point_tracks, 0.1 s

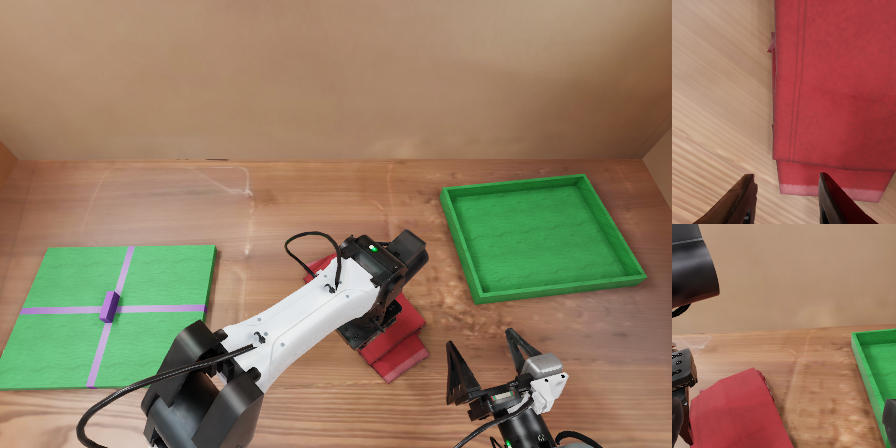R 213 174 585, -25 -80 55, 96 -11 27, 97. L 48 187 708, 1 55 84, 77 -54 34, 31. Camera 783, 0 -55 -83
0: (525.0, 434.4, 0.520)
1: (447.7, 352.3, 0.570)
2: (516.9, 337.0, 0.601)
10: (367.1, 305.1, 0.608)
11: (374.1, 322.1, 0.717)
12: (352.4, 340.3, 0.700)

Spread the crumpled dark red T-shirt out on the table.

10: (369.4, 304.9, 0.608)
11: (376.0, 322.4, 0.717)
12: (354.7, 340.2, 0.700)
